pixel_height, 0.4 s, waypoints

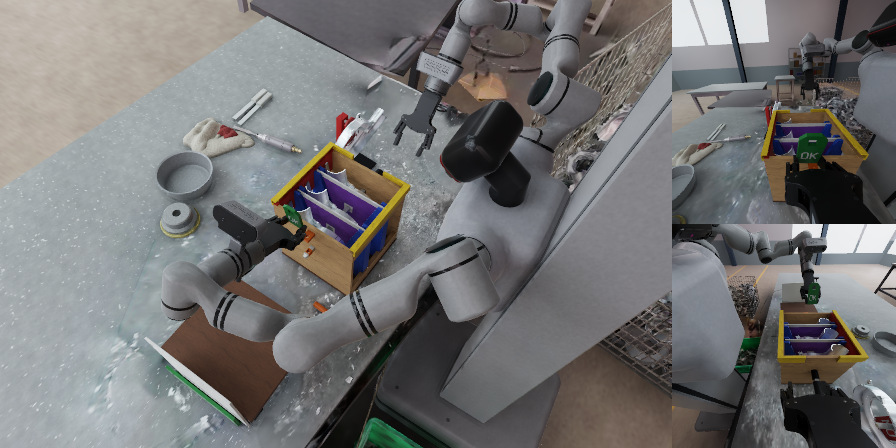R 180 817 781, -38 76 -52, -81 0 59, 59. L -93 821 545, 48 48 73, 82 4 -57, 41. Camera 1090, 0 83 56, 100 0 0

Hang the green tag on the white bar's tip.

R409145272500500500501 L287248228494499504459
